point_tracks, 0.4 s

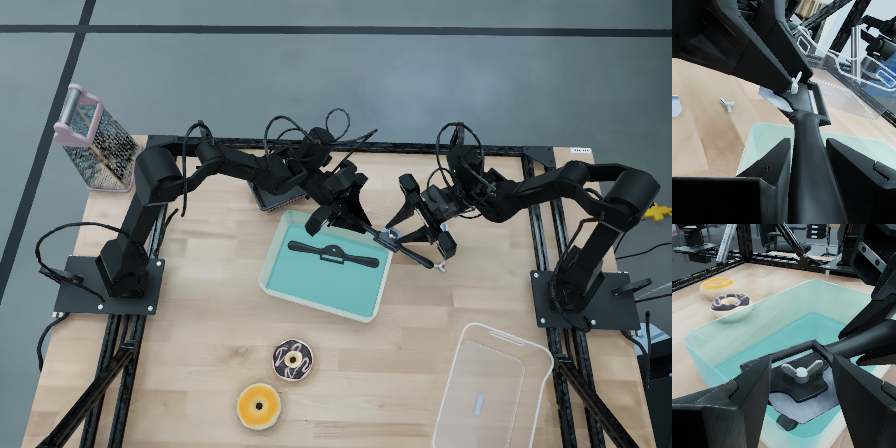R 119 18 990, -88 47 0, -44 -81 38, 33. L 57 6 1011, 75 66 -7, -52 52 -68, 18. Camera 1029, 1 -41 -91
0: (447.1, 204.9, 0.989)
1: (401.3, 243.8, 0.980)
2: (388.7, 222.4, 1.000)
10: (320.5, 188.7, 1.019)
11: (359.2, 231.6, 0.998)
12: (368.2, 221.9, 1.024)

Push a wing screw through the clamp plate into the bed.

0: (462.4, 191.8, 0.967)
1: (415.3, 230.8, 0.958)
2: (402.9, 210.5, 0.977)
10: (313.3, 188.9, 1.017)
11: (356.6, 227.2, 1.006)
12: (360.8, 221.8, 1.020)
